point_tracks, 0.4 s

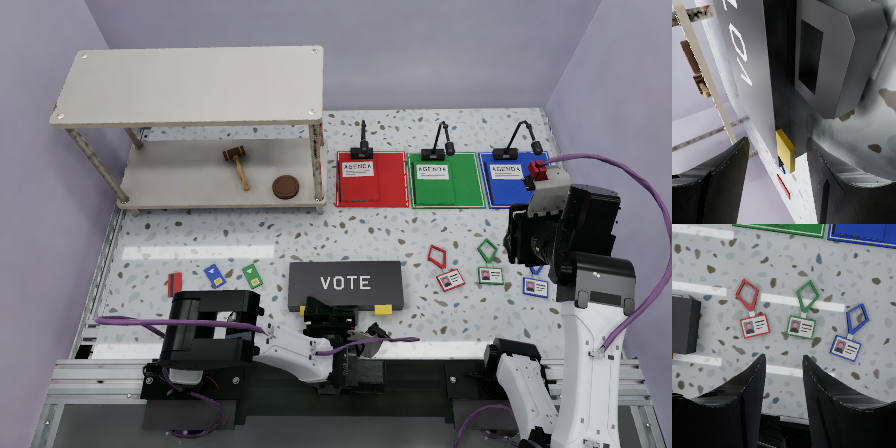R 321 28 804, -9 -30 95, 99 -12 5, 29. L -49 184 958, 0 -51 86, 1 86 51, 49. Camera 964, -2 -49 -87
0: (553.0, 266.2, 0.690)
1: (503.0, 241.4, 0.802)
2: (529.5, 238.0, 0.805)
10: (310.1, 353.4, 0.855)
11: (313.6, 322.5, 0.975)
12: (312.3, 297.9, 0.940)

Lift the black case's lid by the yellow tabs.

0: (553.0, 266.2, 0.690)
1: (502.7, 241.6, 0.802)
2: (529.7, 238.0, 0.805)
10: (307.1, 345.3, 0.833)
11: (311.2, 315.0, 0.954)
12: (309.9, 289.4, 0.919)
